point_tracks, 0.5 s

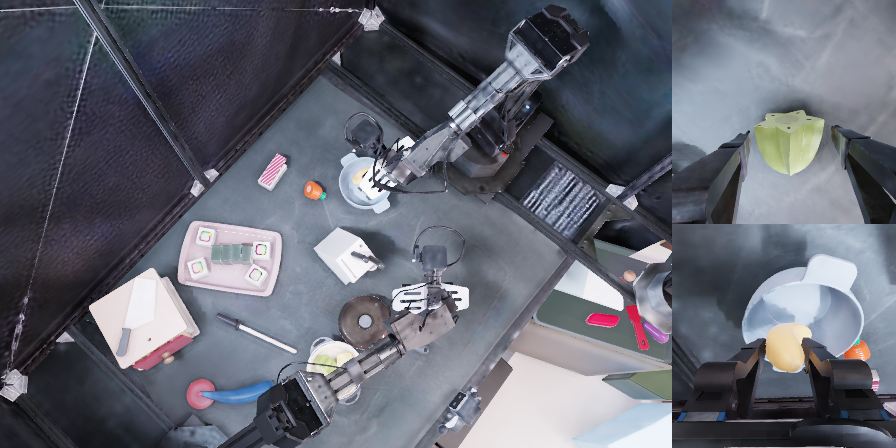R 87 -108 1303, -29 0 96, -69 69 -21, 29. L 187 143 1275, 0 -14 99, 100 -2 0, 55. Camera 1301, -1 -28 -96
0: (396.1, 170.3, 1.188)
1: (382.7, 167.6, 1.308)
2: (367.6, 182.6, 1.298)
10: (431.6, 305.4, 1.156)
11: (440.0, 289.6, 1.275)
12: (405.2, 290.4, 1.275)

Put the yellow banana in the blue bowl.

0: (396.0, 174.4, 1.206)
1: (384.5, 169.0, 1.327)
2: (365.9, 188.1, 1.314)
10: (430.5, 306.8, 1.169)
11: (438.6, 291.1, 1.288)
12: (404.1, 291.9, 1.288)
